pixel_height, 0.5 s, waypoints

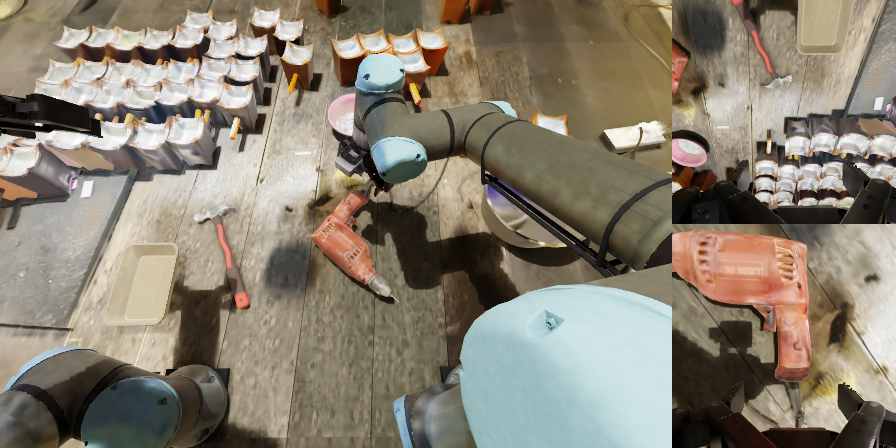R 64 639 411, -3 100 1, -76 -3 65, 88. L -377 325 295, 1 87 50, -100 2 -2, 88. Camera 759, 0 91 42, 100 0 0

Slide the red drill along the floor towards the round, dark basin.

R353189098499501499500
